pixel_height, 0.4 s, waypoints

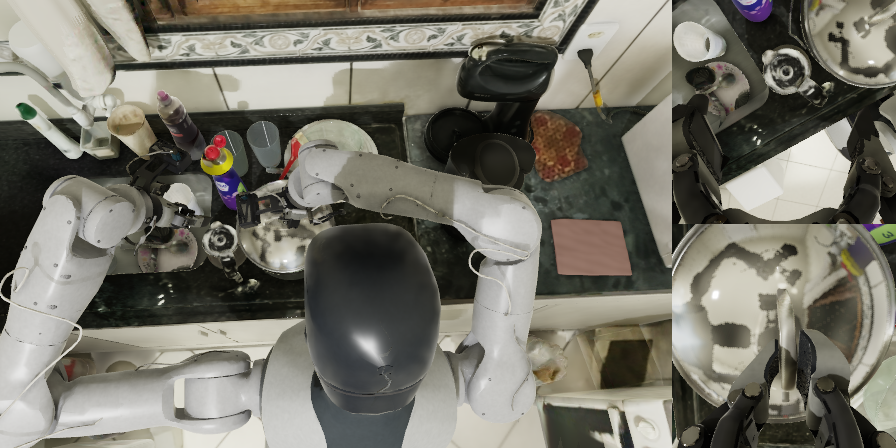R -131 895 354, -41 91 2, -17 -10 98, 13. L -309 786 326, 21 90 39, 89 0 -46, 96. Camera 1105, -1 94 35, 100 1 0

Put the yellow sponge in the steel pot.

R283220184500500499487 L186209318499501500499
